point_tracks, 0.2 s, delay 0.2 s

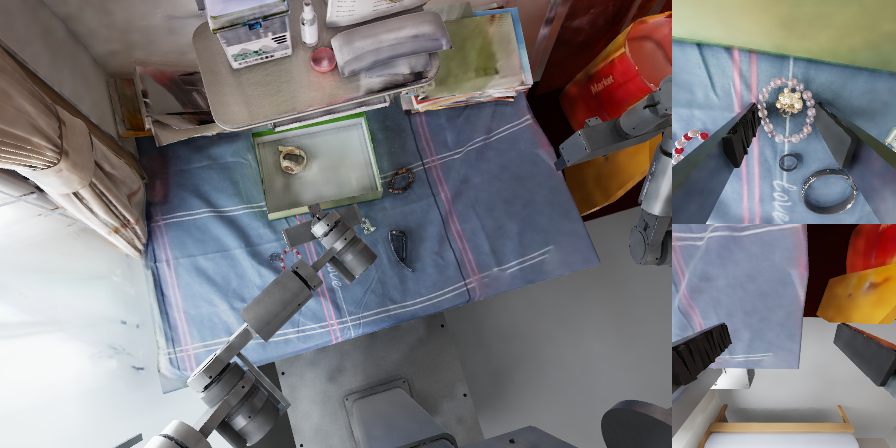R 513 -138 1048, 1 20 98, 95 -30 5, 96. L -38 12 1205, -6 4 100, 94 -34 7, 50. Camera 1198, 0 -20 -98
0: (613.1, 136.9, 0.930)
1: (556.5, 166.1, 1.045)
2: (608.0, 149.8, 1.051)
10: (322.0, 227.1, 1.086)
11: (333.8, 224.0, 1.208)
12: (306.5, 233.8, 1.203)

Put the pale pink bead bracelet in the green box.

10: (321.6, 224.1, 1.079)
11: (325.1, 224.3, 1.200)
12: (314.5, 228.0, 1.198)
